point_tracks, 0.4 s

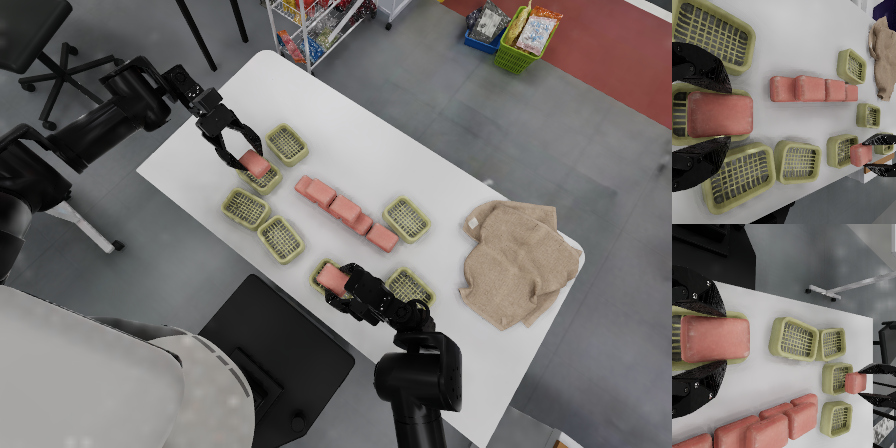R -3 137 750, -56 -18 81, 58 -78 23, 54. L -228 -172 840, 54 62 56, -63 74 -22, 53. Camera 839, -1 -29 -96
0: (366.5, 298.0, 0.653)
1: (326.1, 292.3, 0.741)
2: (343.5, 267.6, 0.759)
10: (220.1, 126.4, 0.772)
11: (243.7, 171.0, 0.832)
12: (262.2, 152.3, 0.848)

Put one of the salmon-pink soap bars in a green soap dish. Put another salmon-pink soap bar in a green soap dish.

0: (365.0, 298.6, 0.670)
1: (327.6, 290.1, 0.760)
2: (341.2, 270.9, 0.774)
10: (222.0, 130.3, 0.790)
11: (247.0, 171.6, 0.852)
12: (261.2, 157.2, 0.864)
